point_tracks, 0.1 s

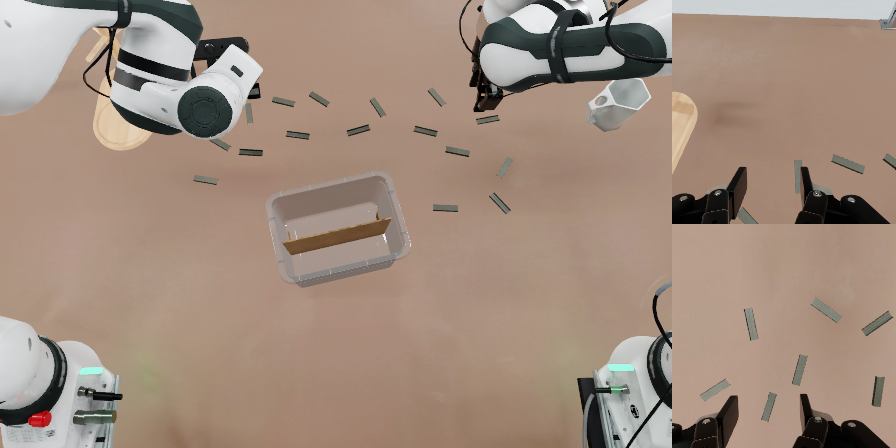R 270 -246 1039, 0 38 93, 3 93 -38, 55. L -214 -258 1054, -10 -32 94, 99 -12 7, 49. Camera 1037, -1 -36 -93
0: (494.1, 53.6, 0.928)
1: (475.0, 79.3, 1.053)
2: (480.0, 112.2, 1.025)
10: (219.3, 96.8, 0.941)
11: (243.2, 88.9, 1.056)
12: (207.7, 92.6, 1.052)

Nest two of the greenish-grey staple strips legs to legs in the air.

0: (469.6, 65.4, 0.965)
1: (457.1, 87.6, 1.091)
2: (455.6, 120.0, 1.064)
10: (235.2, 109.7, 0.984)
11: (255.7, 95.3, 1.095)
12: (221.9, 99.4, 1.091)
